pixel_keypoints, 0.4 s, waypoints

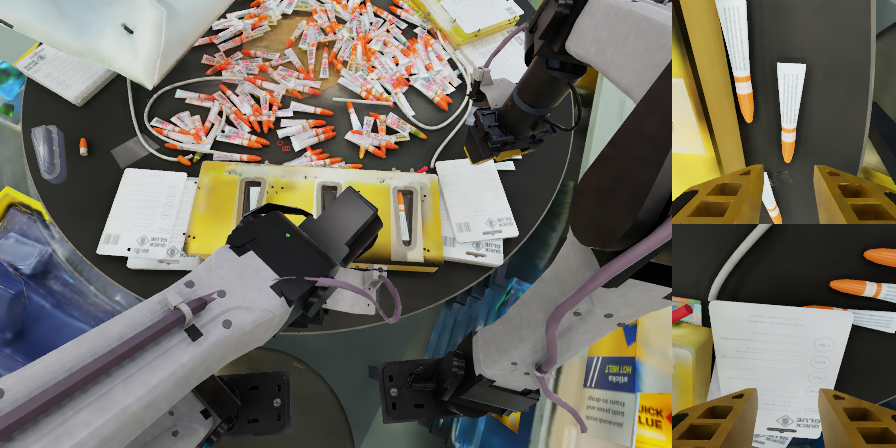R 255 -114 569, -4 39 92, 97 -19 13, 33. L -44 96 501, -3 25 97, -7 96 -25, 28. Camera 568, 3 -37 -93

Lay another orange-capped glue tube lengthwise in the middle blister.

R686317515632398511663389512 L466589521469625515473572517
